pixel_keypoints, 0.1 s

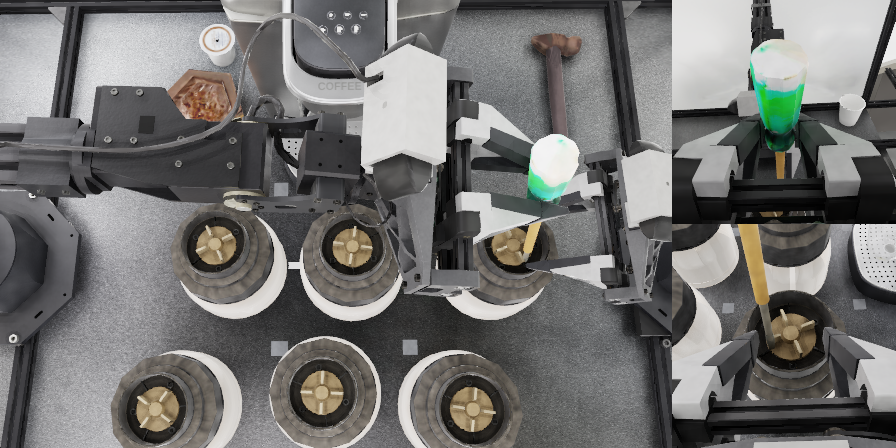R 215 17 657, -81 18 56, -2 -96 28, 50. L 151 -24 426, 98 8 16, -3 97 -26, 23. Camera 805, -2 -27 -96

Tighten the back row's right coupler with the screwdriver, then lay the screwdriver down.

R817494504701574506695476508 L543422490711464495709423480
